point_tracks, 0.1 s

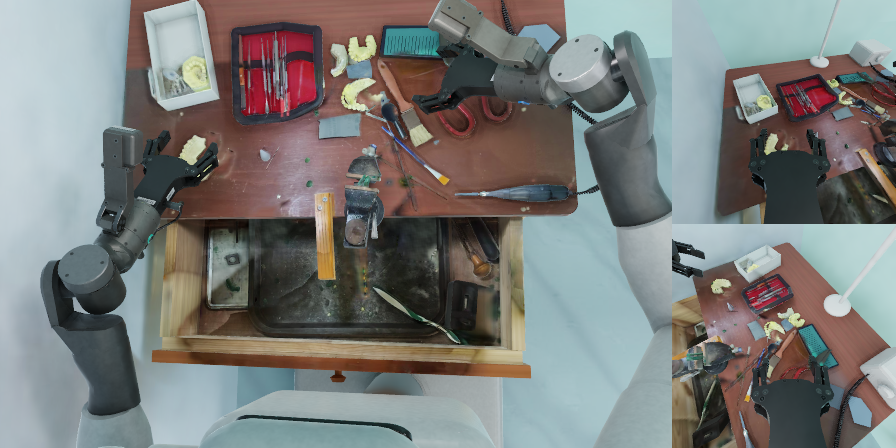R 138 -212 872, -54 -21 81, 46 -89 8, 72. L -222 -120 915, 31 -74 60, 95 25 -18, 72. Camera 952, -14 -16 -98
0: (495.6, 77.0, 0.774)
1: (417.8, 104.1, 0.868)
2: (446.5, 48.2, 0.875)
10: (149.2, 200.9, 0.843)
11: (216.7, 151.0, 0.906)
12: (161.0, 137.0, 0.923)

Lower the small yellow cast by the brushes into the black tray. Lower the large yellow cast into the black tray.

0: (457.2, 69.8, 0.796)
1: (391.2, 108.7, 0.893)
2: (411.1, 51.5, 0.902)
10: (145.0, 219.5, 0.856)
11: (213.3, 172.9, 0.924)
12: (159.1, 157.8, 0.941)
